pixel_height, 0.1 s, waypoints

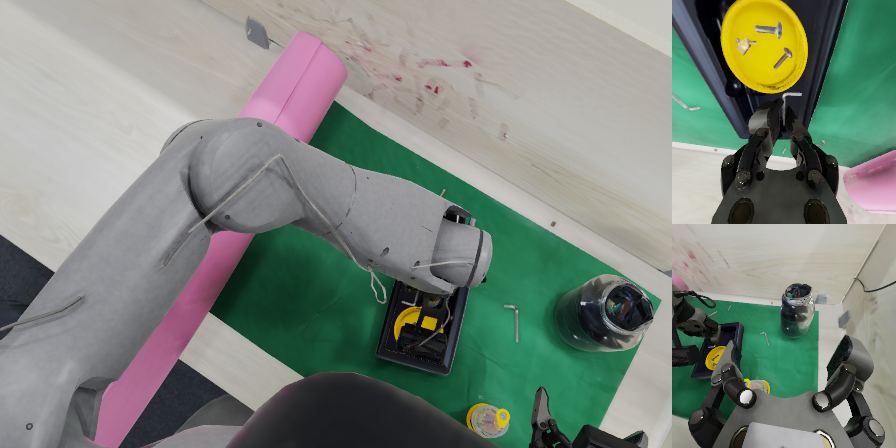R 325 821 -9, 38 29 88, 91 2 -41, 121. L 135 983 174, 1 100 -2, -97 1 26, 2. Camera 1019, 0 96 27, 100 0 0

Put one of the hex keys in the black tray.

L418286024501500500498
